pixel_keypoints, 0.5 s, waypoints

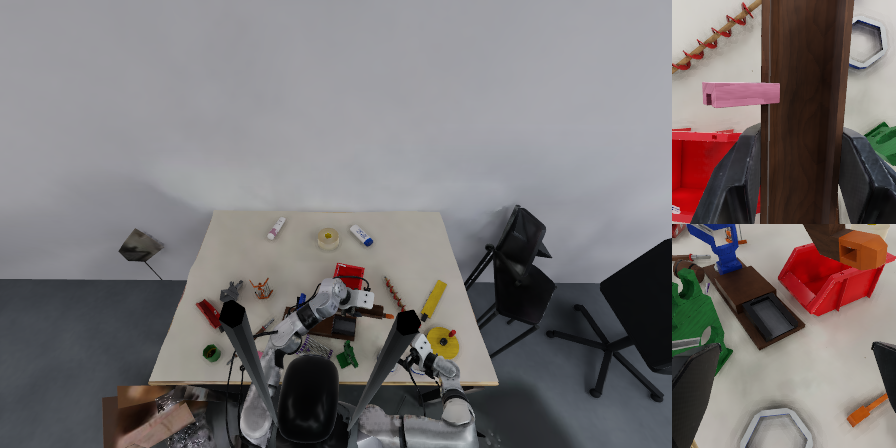R 192 372 870, -71 -27 65, 67 -56 49, 81. L 82 278 892, 53 54 66, -21 83 -51, 37. Camera 1061, 1 -65 -76

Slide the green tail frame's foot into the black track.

R595708500550694497569654503 L501618583515644584516636565
